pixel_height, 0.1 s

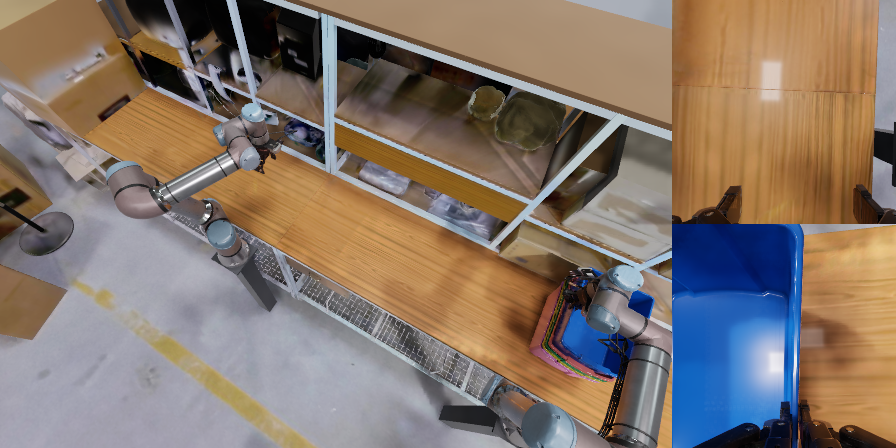R 863 1185 311, 14 99 0, -82 12 56, 8. L -305 1157 934, 0 100 0, -48 0 -88, 88. Camera 1479, 0 88 48, 100 0 0

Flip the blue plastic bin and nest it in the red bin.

R571307271498500504492 L268166322
